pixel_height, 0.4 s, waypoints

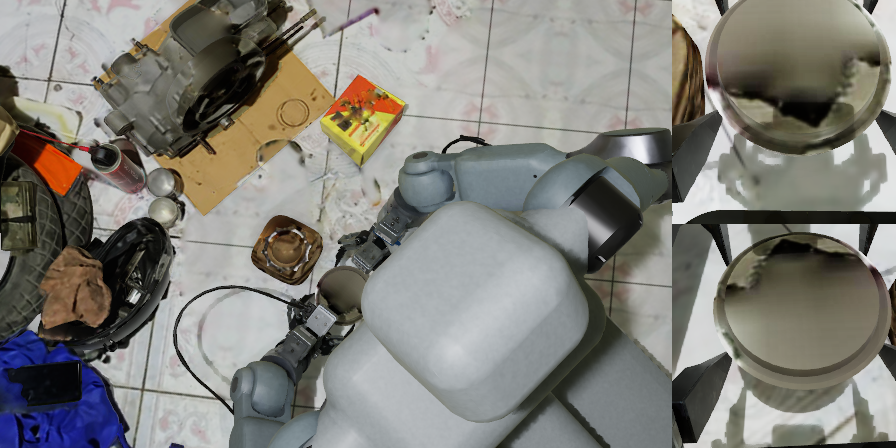R 37 1671 156, -40 76 -51, -78 1 62, 95. L -4 1671 102, 40 77 50, 79 -1 -61, 96. Camera 1739, 0 99 16, 100 0 0

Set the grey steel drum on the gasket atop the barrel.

R312252095499499503489 L297271094504500499490
